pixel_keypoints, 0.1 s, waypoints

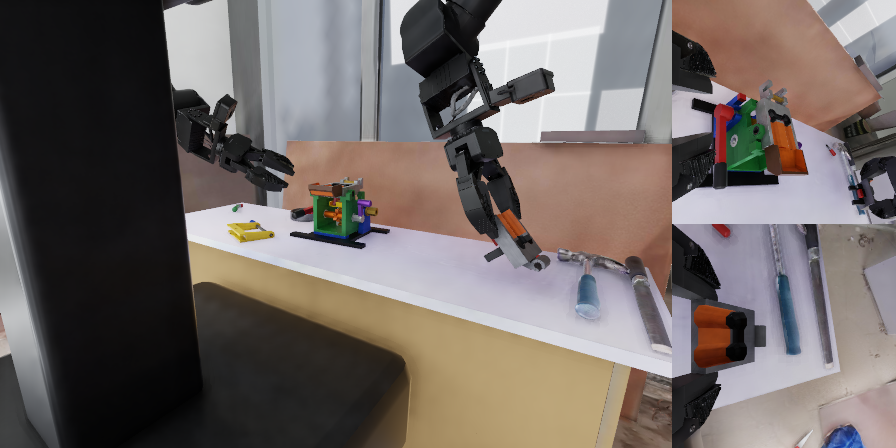R 259 13 533, 32 94 -8, -70 18 -69, 65. L -119 -112 848, 89 43 13, -21 66 -72, 41. Camera 231, 0 -97 -25

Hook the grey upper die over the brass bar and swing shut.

R640402503673507475662515528 L406399500447444497455421503
